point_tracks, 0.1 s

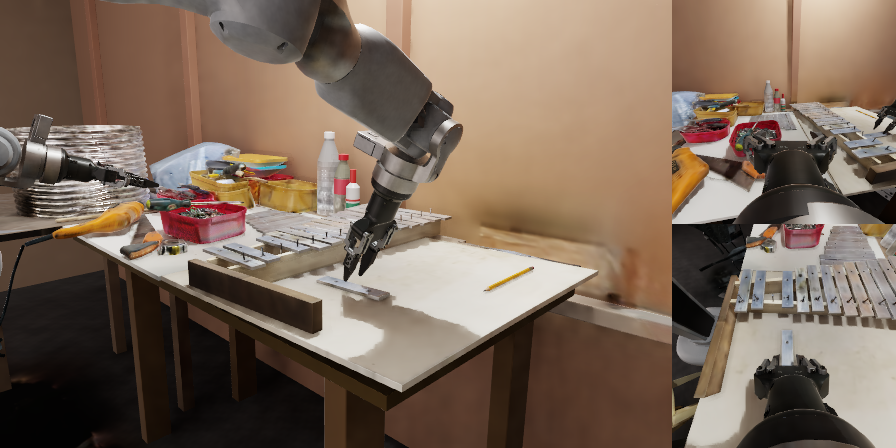R 31 87 911, -32 81 49, 68 -17 71, 38. L -400 -91 1116, 78 13 62, 59 19 -78, 102. Camera 334, 0 -97 -23
0: (378.1, 217.6, 0.852)
1: (342.8, 276.8, 0.890)
2: (364.3, 269.1, 0.932)
10: (92.4, 171.5, 1.042)
11: (160.7, 185.7, 1.068)
12: (143.2, 178.8, 1.164)

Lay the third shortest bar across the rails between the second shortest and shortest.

0: (378.1, 219.6, 0.853)
1: (342.9, 278.8, 0.891)
2: (364.4, 270.9, 0.933)
